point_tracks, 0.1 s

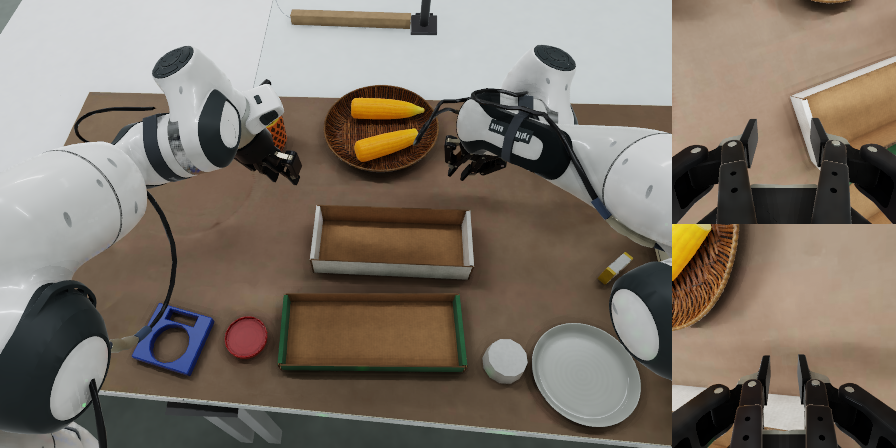R 262 -111 1073, -24 43 87, 94 31 10, 27. L -103 -93 995, 37 40 84, 87 17 -47, 48. Camera 949, -6 -52 -85
0: (486.0, 140.4, 0.969)
1: (448.1, 169.0, 1.071)
2: (468.0, 176.0, 1.076)
10: (253.9, 145.4, 0.895)
11: (298.7, 179.7, 0.979)
12: (270.7, 175.2, 1.011)

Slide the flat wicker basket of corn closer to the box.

0: (482.2, 120.3, 1.007)
1: (441.1, 144.9, 1.107)
2: (458.8, 153.9, 1.116)
10: (238.0, 132.0, 0.897)
11: (288.3, 166.1, 0.974)
12: (263.9, 160.3, 1.012)
